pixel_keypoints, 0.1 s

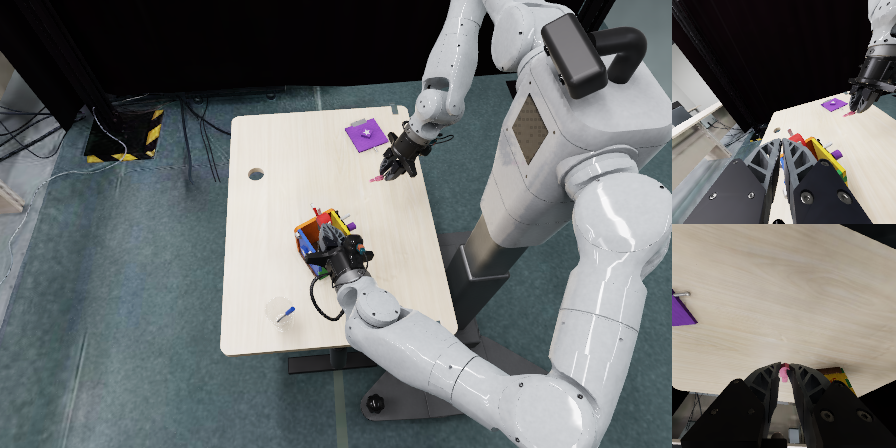R 131 -136 1194, -45 58 68, 33 82 -47, 13. L -21 10 940, -33 -65 69, 90 0 43, 0. Camera 1071, 0 -50 -86

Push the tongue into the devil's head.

R566387479540430477544438482 L503562494491506499483504499
